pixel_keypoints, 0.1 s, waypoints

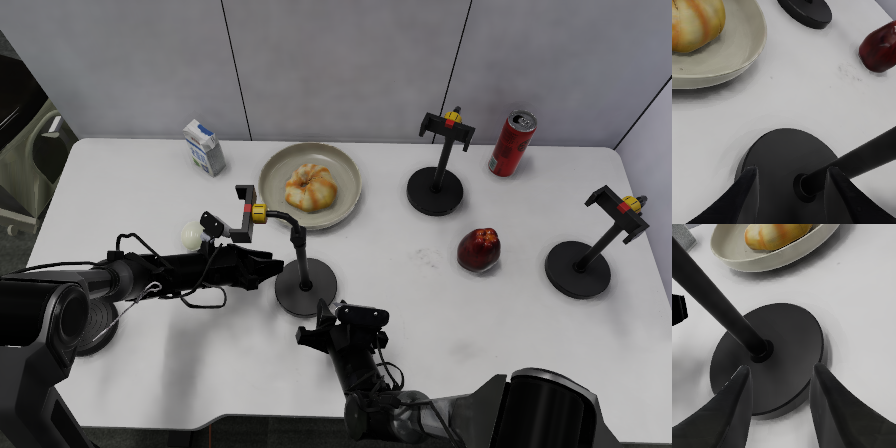R -6 138 810, -25 -49 84, 92 13 36, 27. L -113 66 849, 80 -6 60, 59 29 -76, 32. Camera 846, -1 -51 -86

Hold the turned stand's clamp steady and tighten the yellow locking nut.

R531677493479604473509594482 L361584451441565444422553459
